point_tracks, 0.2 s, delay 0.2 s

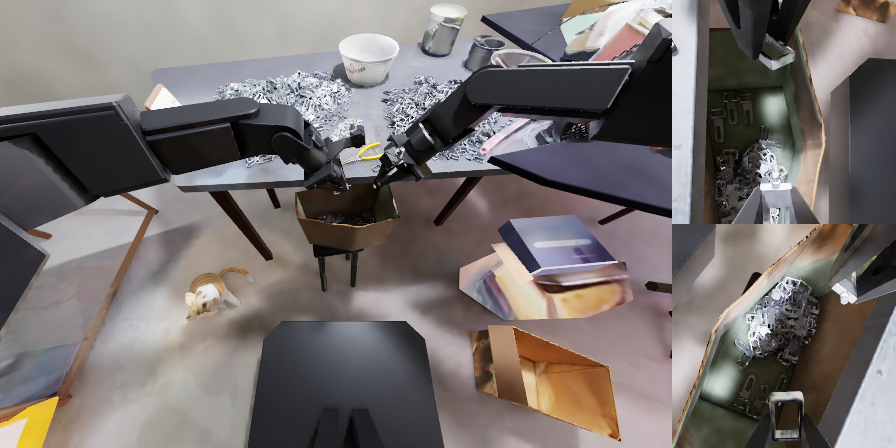R 101 -95 480, -55 46 70, -53 -84 13, 13. L 14 -85 475, 57 41 71, 7 84 -53, 12. Base. Camera 391, -1 -50 -87
0: (426.0, 143.4, 0.396)
1: (385.0, 187.8, 0.478)
2: (376.8, 175.9, 0.482)
10: (306.2, 150.8, 0.389)
11: (343.0, 191.5, 0.466)
12: (341.8, 180.5, 0.483)
base: (0.000, 0.000, 0.000)

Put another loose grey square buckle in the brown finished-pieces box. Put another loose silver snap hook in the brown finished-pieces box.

0: (427.4, 144.8, 0.395)
1: (384.8, 187.7, 0.477)
2: (378.2, 177.9, 0.480)
10: (306.8, 153.8, 0.390)
11: (343.9, 192.4, 0.468)
12: (342.8, 183.8, 0.481)
